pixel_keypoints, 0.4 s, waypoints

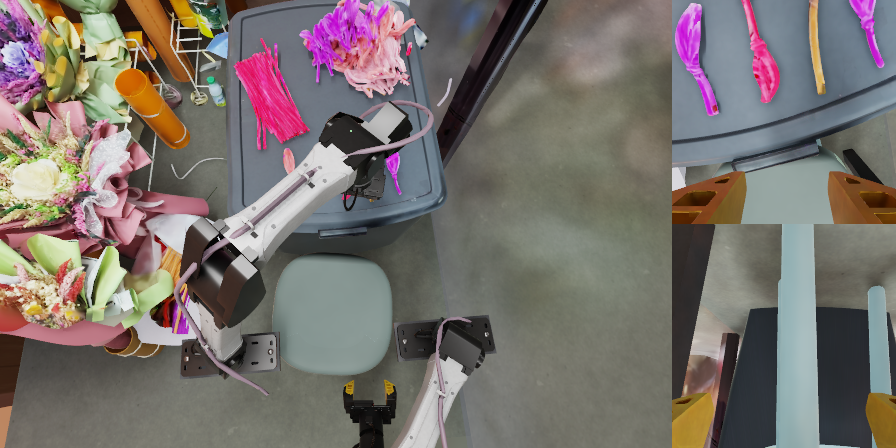R 89 433 965, 4 -51 86, -100 3 7, 79. L 41 -81 735, 3 8 100, 99 16 -4, 40. Camera 822, -1 -32 -95

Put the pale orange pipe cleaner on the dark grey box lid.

R535807500552740500513740500 L520421486532444488504437488
